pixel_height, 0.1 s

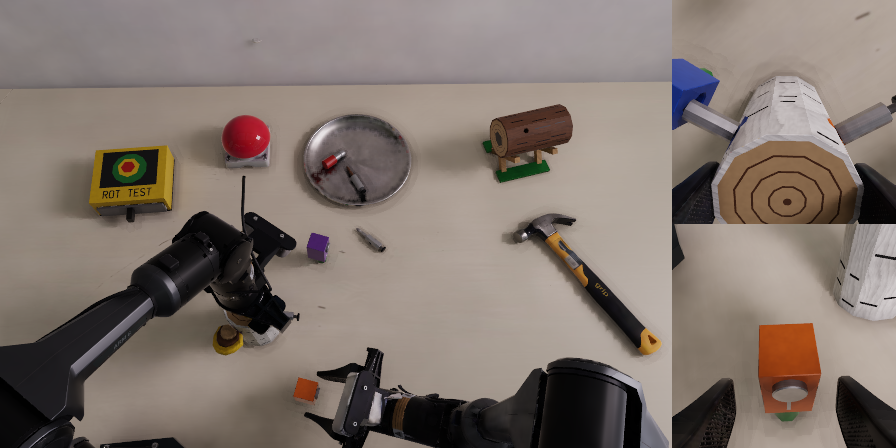R -26 823 106, -82 52 25, 29 0 96, 53. L -132 761 228, 1 100 0, 79 -1 -61, 70. Camera 876, 0 90 43, 100 0 0

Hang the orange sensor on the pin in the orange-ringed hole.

R309392049500495501501 L249306113499501501480
